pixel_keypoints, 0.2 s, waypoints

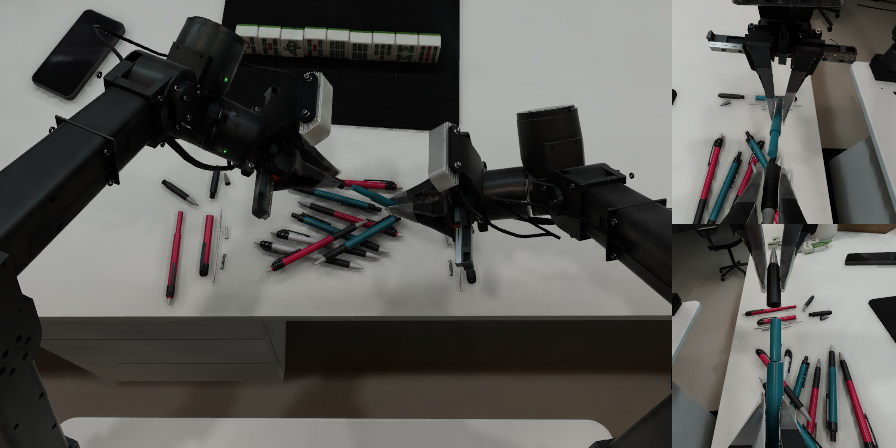R 76 -22 793, -94 9 33, 10 -86 50, 11. L -11 -54 752, 81 34 47, -4 84 -54, 10. Camera 850, 0 -37 -93

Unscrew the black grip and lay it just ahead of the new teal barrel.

R678471488575490511578470505 L408371508500441514501419507
